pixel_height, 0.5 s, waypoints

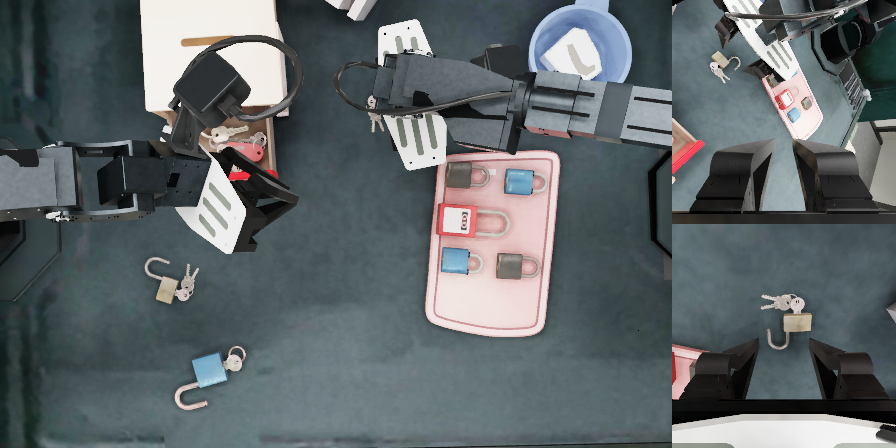R 79 832 122, 7 100 6, -20 -5 98, 50. L -52 665 14, 75 67 -2, 56 -65 -52, 16. Camera 869, 0 100 -2, 100 0 0

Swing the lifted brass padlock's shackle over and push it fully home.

R383095029500501470501 L283194204500500500501
